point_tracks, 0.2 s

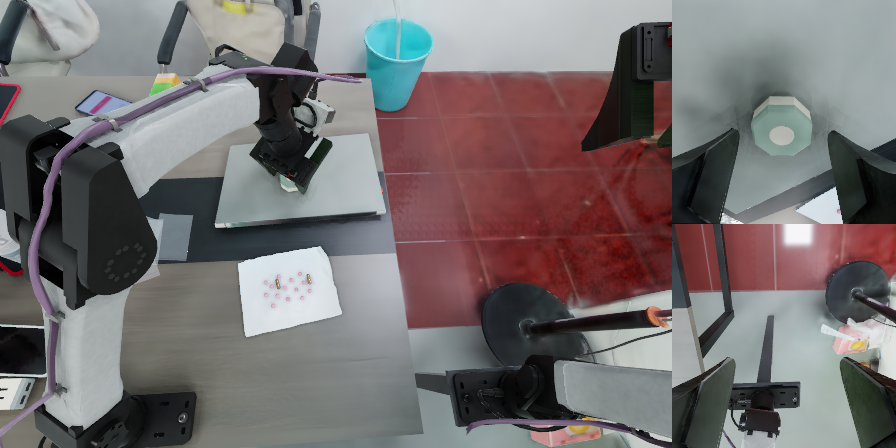R 341 -101 344, -2 -4 100, 100 -4 2, 87. L -96 -95 612, 13 23 97, 82 52 -23, 74. Camera 564, 3 -43 -90
0: (792.8, 96.3, 0.224)
1: (585.7, 138.3, 0.343)
2: (676.4, 134.8, 0.345)
10: (269.5, 150.6, 0.496)
11: (307.9, 189.2, 0.601)
12: (271.7, 166.9, 0.623)

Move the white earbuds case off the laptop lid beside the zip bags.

10: (270.6, 152.6, 0.500)
11: (308.7, 190.0, 0.605)
12: (272.5, 168.0, 0.627)
